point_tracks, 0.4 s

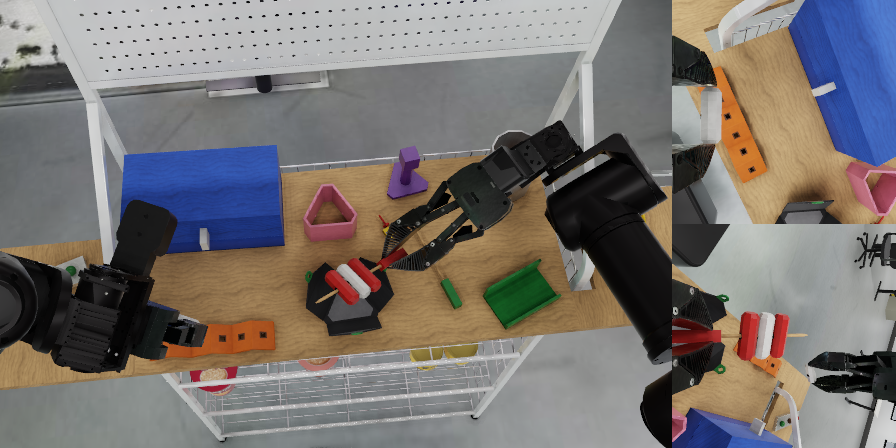R 76 45 938, -78 58 25, -55 -82 19, 11. L -203 127 907, 11 14 98, 95 28 -15, 49. Camera 1100, 0 -43 -90
0: (468.2, 205.0, 0.908)
1: (400.0, 267.5, 0.935)
2: (386.9, 248.1, 0.941)
10: (141.8, 322.9, 0.789)
11: (202.0, 331.5, 0.902)
12: (152.8, 315.2, 0.912)

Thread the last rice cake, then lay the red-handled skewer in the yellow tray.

0: (468.0, 205.0, 0.908)
1: (397.5, 264.1, 0.936)
2: (389.1, 251.6, 0.940)
10: (177.3, 309.1, 0.766)
11: (232.8, 330.2, 0.874)
12: (193.7, 308.8, 0.888)
